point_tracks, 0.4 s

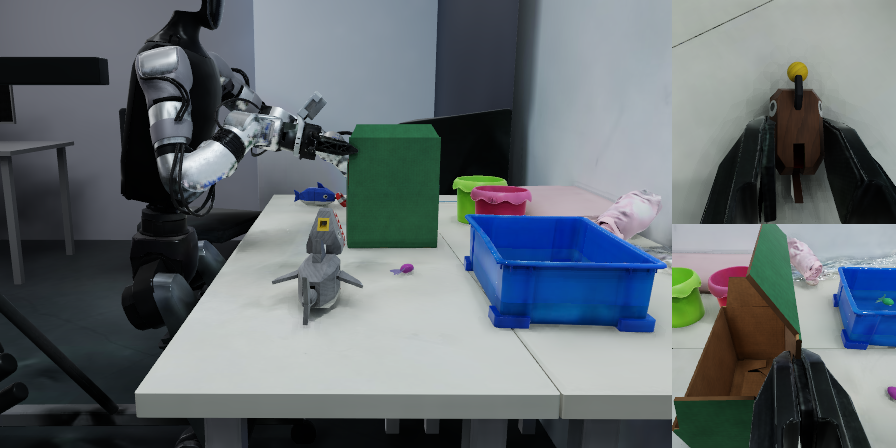R 29 -133 1076, 98 20 8, 3 20 -98, 2. L 129 -17 1346, 60 77 -22, -53 17 -83, 27. Camera 272, 0 -98 -20
0: (286.6, 136.7, 1.067)
1: (351.5, 149.9, 1.087)
2: (352.2, 150.9, 1.065)
10: (361.1, 176.6, 1.373)
11: (388.4, 218.2, 1.327)
12: (397.8, 214.9, 1.366)

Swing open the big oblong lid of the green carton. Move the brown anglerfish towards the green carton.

0: (286.8, 136.6, 1.067)
1: (351.7, 149.9, 1.086)
2: (352.4, 150.8, 1.066)
10: (361.3, 176.8, 1.370)
11: (389.6, 218.1, 1.327)
12: (397.0, 215.6, 1.358)
